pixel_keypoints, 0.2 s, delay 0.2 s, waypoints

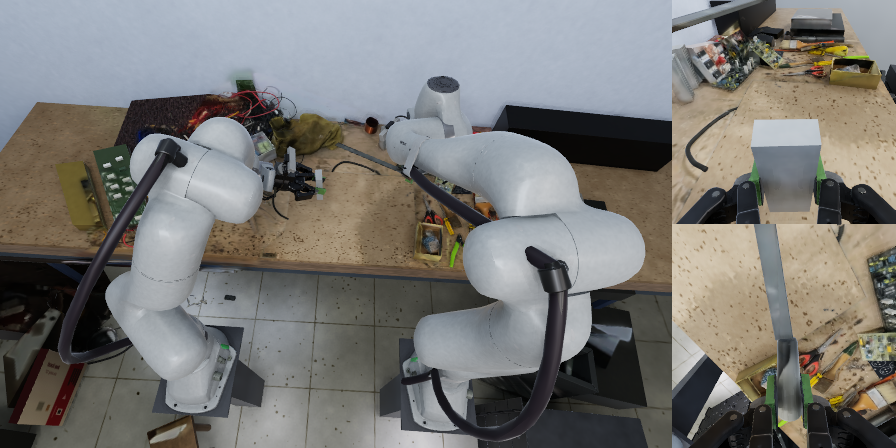R 224 -144 1090, -2 45 89, 60 -71 37, 23. L -46 -127 1207, 93 11 35, 9 86 -50, 42. Camera 1109, 2 -49 -87

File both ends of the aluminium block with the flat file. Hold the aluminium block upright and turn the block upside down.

R588350467575398471577390466 L454415463491440462491431446
